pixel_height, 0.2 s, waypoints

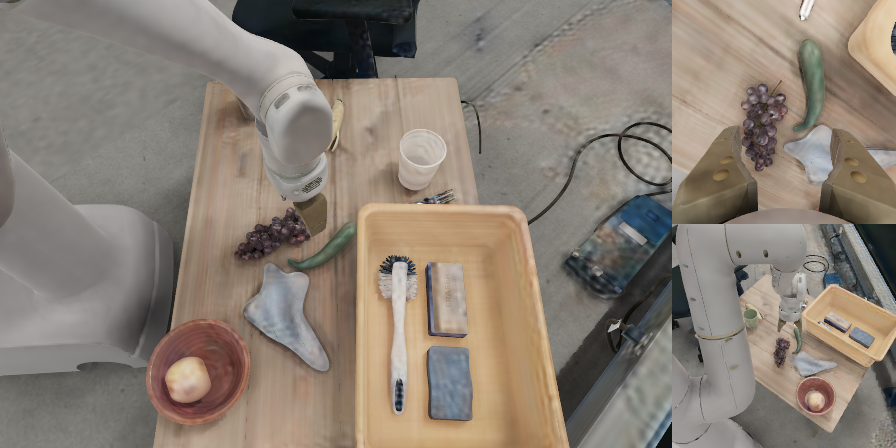R -56 660 365, 0 100 0, 58 0 -81, 99. Camera 784, 1 89 46, 100 -1 0

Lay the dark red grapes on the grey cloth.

R296208115501504501501
